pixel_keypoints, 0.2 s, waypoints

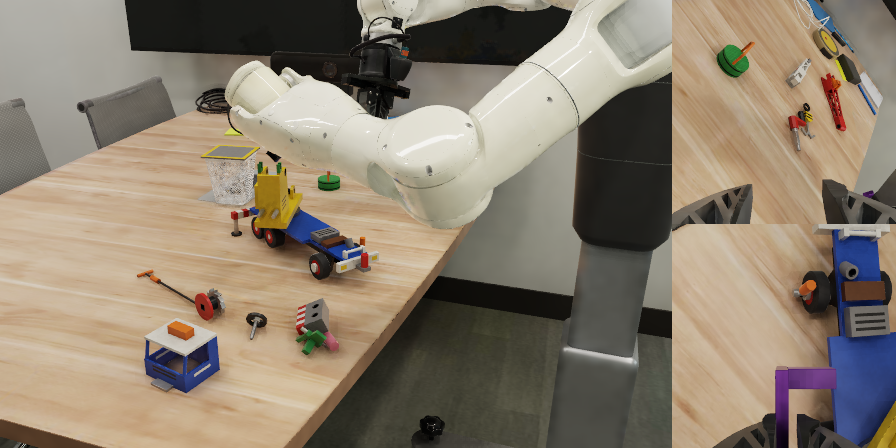R 64 -171 1247, -11 99 2, -83 -8 -55, 4. L -33 -156 1173, 26 4 97, 66 -73 -15, 28. Camera 529, -1 -93 -38

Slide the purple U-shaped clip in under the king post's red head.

R530267508522361508516358509 L473362507501358506488389506
